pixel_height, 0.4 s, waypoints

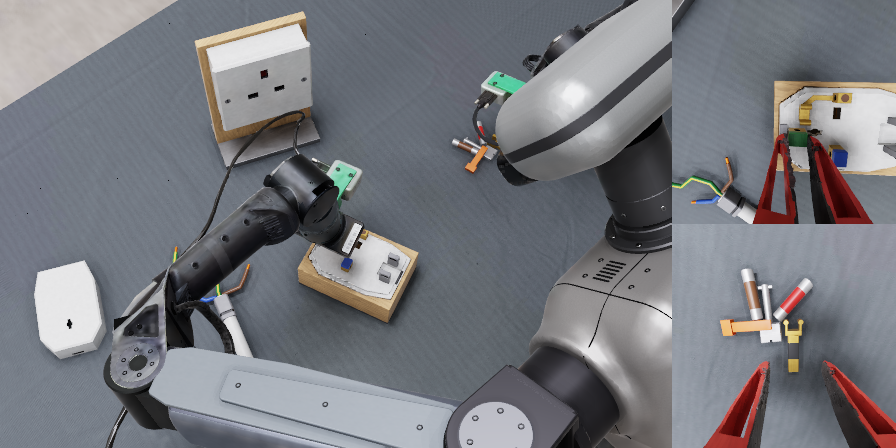R 284 1097 765, -16 98 13, 63 0 77, 42. L -13 1047 562, 12 96 25, 89 1 -46, 16. Camera 1132, 0 87 49, 100 0 0

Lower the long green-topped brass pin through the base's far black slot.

R514141035500500500501 L329238081500500499484
